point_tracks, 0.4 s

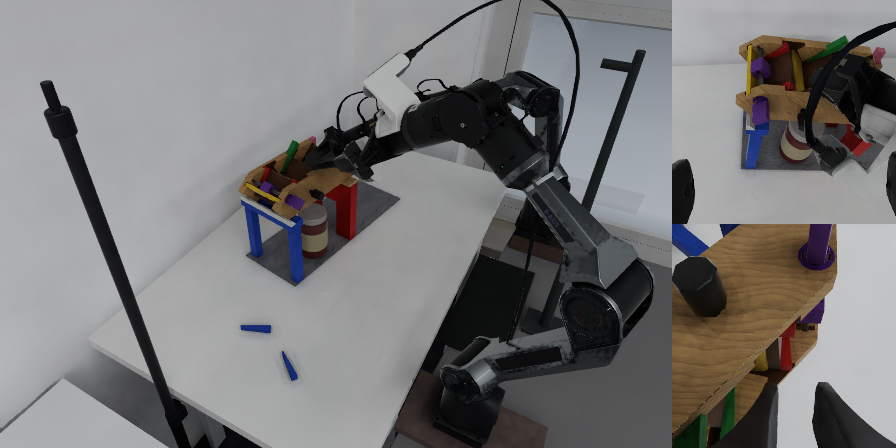R -42 -125 949, -88 36 33, -43 -25 -87, 15. L 38 -120 737, -55 7 83, 63 -62 46, 88. Camera 775, 0 -78 -63
0: (369.1, 136.1, 0.910)
1: (319.1, 164.2, 0.965)
2: (310.9, 157.8, 0.934)
10: (413.7, 128.4, 0.637)
11: (381.0, 128.2, 0.762)
12: (338.9, 166.5, 0.712)

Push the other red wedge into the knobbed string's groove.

0: (368.5, 131.6, 0.909)
1: (317.3, 160.4, 0.957)
2: (312.3, 155.6, 0.941)
10: (413.5, 128.3, 0.637)
11: (381.1, 128.2, 0.762)
12: (338.8, 166.6, 0.712)
